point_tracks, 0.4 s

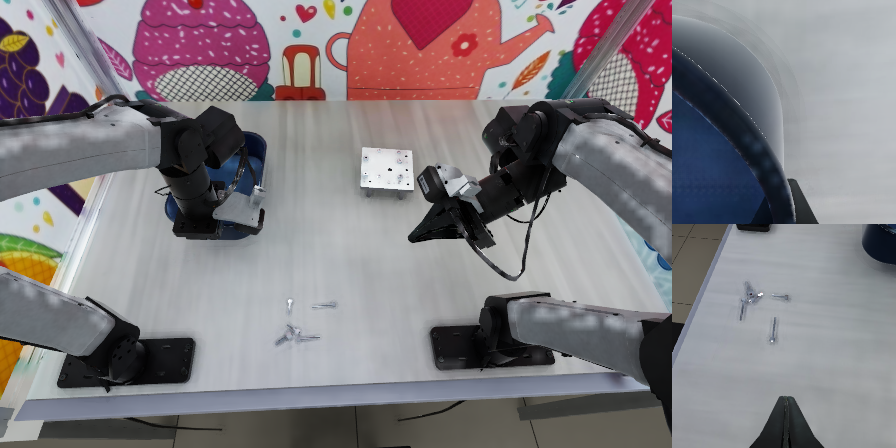R 120 18 507, -79 47 40, -22 -82 53, 0. L -222 17 623, -7 52 85, 1 85 -53, 3. Camera 609, 3 -53 -85
0: (497.9, 195.0, 0.459)
1: (420.4, 241.8, 0.502)
2: (415.8, 230.4, 0.512)
10: (194.4, 193.3, 0.521)
11: (211.5, 238.9, 0.617)
12: (213.8, 227.7, 0.629)

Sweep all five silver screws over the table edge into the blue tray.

10: (190.3, 176.1, 0.496)
11: (212.8, 221.4, 0.598)
12: (214.4, 211.4, 0.607)
